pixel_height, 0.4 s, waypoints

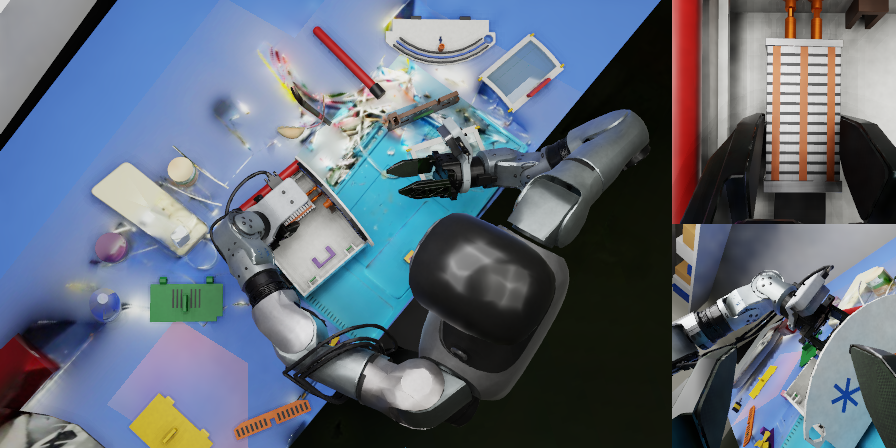R 98 1055 258, -98 -14 -16, -21 74 64, 61. L -83 1173 227, 40 86 33, 63 1 -77, 38. Camera 1206, 0 98 18, 100 0 0

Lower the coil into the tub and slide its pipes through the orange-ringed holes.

R399181151500500500499 L292212033500500500462
